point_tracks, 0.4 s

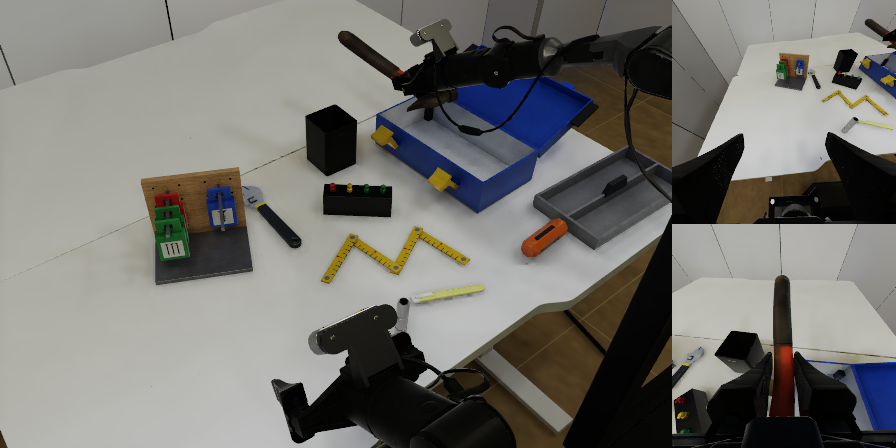R 126 -269 1207, -64 -6 77, 70 -46 55, 24. L -11 151 680, -49 -9 86, 84 -32 45, 100. Camera 803, 0 -73 -68
0: (454.1, 71.3, 1.115)
1: (396.3, 83.5, 1.195)
2: (411.4, 75.4, 1.219)
10: (390.5, 405.9, 0.577)
11: (371.8, 345.1, 0.707)
12: (275.5, 393.2, 0.654)

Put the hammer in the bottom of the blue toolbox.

0: (493.1, 69.3, 1.097)
1: (431.6, 79.4, 1.174)
2: (437.6, 76.3, 1.187)
10: (390.5, 405.8, 0.577)
11: (371.8, 344.9, 0.707)
12: (275.5, 393.1, 0.654)
